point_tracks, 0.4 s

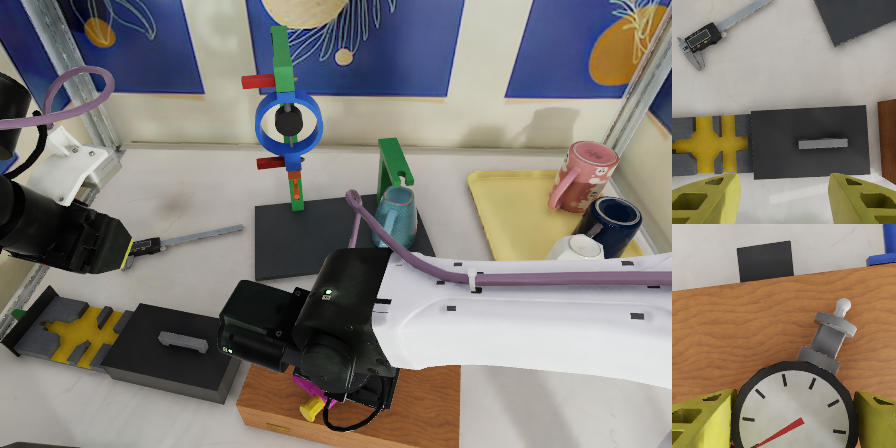R 17 173 513, 8 36 93, 95 26 -18, 56. L -271 29 486, 13 30 94, 96 18 -20, 44. Camera 606, -1 -70 -71
0: (343.3, 360.9, 0.402)
1: (320.4, 356.9, 0.520)
2: (380.2, 377.0, 0.506)
10: (9.0, 216.0, 0.372)
11: (123.6, 254.8, 0.479)
12: (75.9, 244.0, 0.492)

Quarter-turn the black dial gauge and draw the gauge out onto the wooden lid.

0: (340.6, 365.1, 0.413)
1: (330.8, 353.9, 0.534)
2: (381.1, 368.8, 0.519)
10: (9.1, 216.1, 0.372)
11: (123.5, 255.0, 0.479)
12: (76.1, 244.1, 0.492)
